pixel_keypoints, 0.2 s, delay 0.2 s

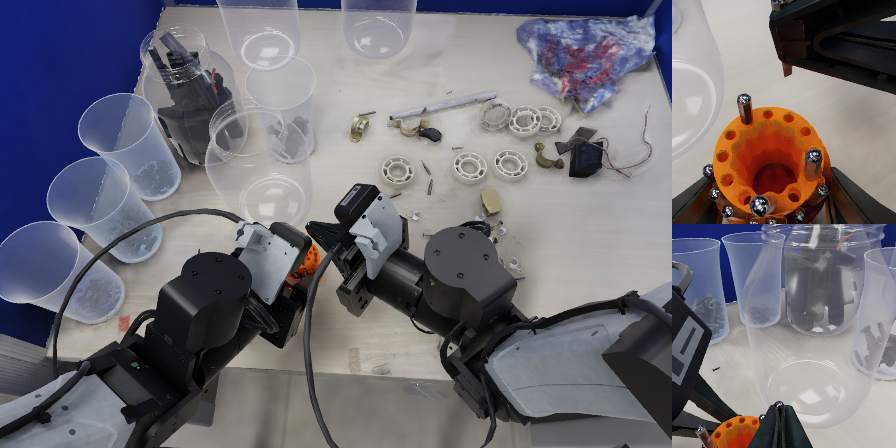R -21 9 508, -79 -43 44, 59 -72 35, 3. L -53 55 556, 45 -37 81, 84 48 -25, 53. Camera 564, -2 -44 -90

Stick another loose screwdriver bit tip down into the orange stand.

R570595505476527508485510505 L396646500479584502438547497
